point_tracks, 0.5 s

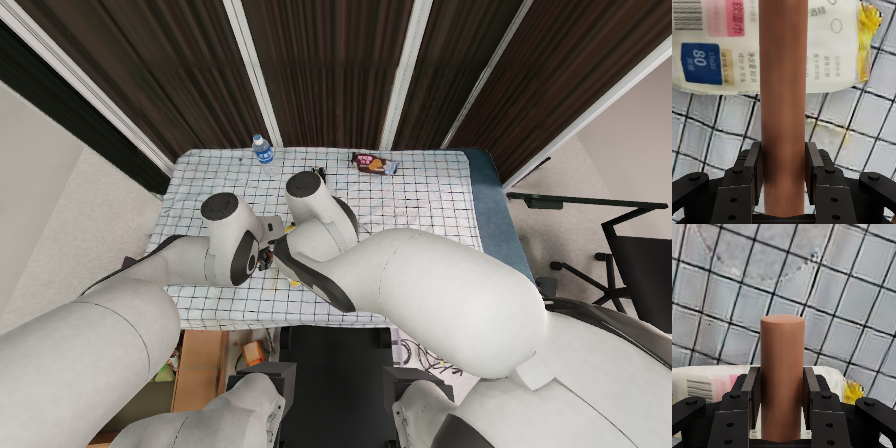R -57 56 766, 2 41 91, 27 88 -40, 25. L -212 98 753, 2 41 91, 27 88 -39, 25. Camera 874, -2 -41 -91
0: (314.1, 226.6, 0.656)
1: (316.4, 235.5, 0.775)
2: (319.8, 248.3, 0.757)
10: (255.1, 242.7, 0.644)
11: (268.7, 262.5, 0.744)
12: (266.4, 249.1, 0.762)

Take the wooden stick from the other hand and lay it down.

0: (314.6, 226.8, 0.657)
1: (315.6, 232.6, 0.780)
2: (320.7, 251.7, 0.753)
10: (255.1, 243.1, 0.643)
11: (268.0, 259.0, 0.749)
12: (267.0, 253.0, 0.757)
